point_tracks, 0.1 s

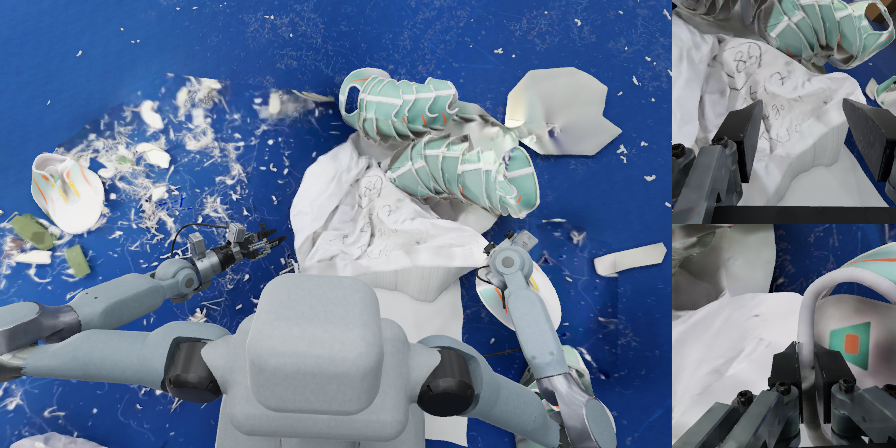R 477 89 1283, 23 -2 97, 73 67 -15, 9. L -161 30 1193, 79 -35 50, 61 34 -72, 52. Camera 1517, 1 -33 -94
0: (500.3, 257.5, 1.167)
1: (490.5, 250.1, 1.286)
2: (498.2, 256.7, 1.281)
10: (239.8, 250.8, 1.133)
11: (285.2, 239.2, 1.167)
12: (272.1, 230.1, 1.219)

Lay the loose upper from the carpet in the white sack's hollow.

0: (490.5, 260.7, 1.158)
1: (480.5, 253.8, 1.278)
2: (486.2, 257.7, 1.275)
10: (239.8, 250.9, 1.133)
11: (285.3, 239.3, 1.167)
12: (272.1, 230.1, 1.219)
